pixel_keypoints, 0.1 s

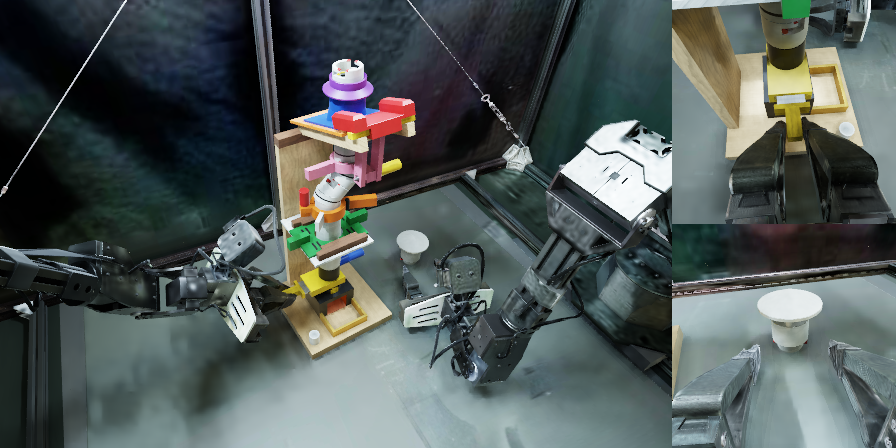R 151 77 815, -26 -59 76, 97 -17 20, 53. L -75 108 708, 75 9 66, 49 58 -64, 11. Camera 633, 1 -74 -67

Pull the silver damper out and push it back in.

R615641500565572499605559501 L372611495449618498441600494
